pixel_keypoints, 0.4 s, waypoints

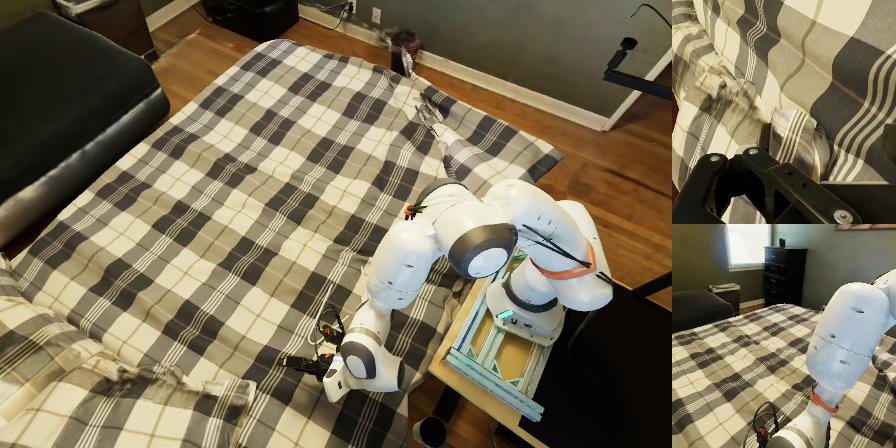R -138 405 1026, -86 12 49, 48 48 73, 81. Camera 1203, 0 -51 -86

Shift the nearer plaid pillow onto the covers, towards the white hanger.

R480749506433740477449748492
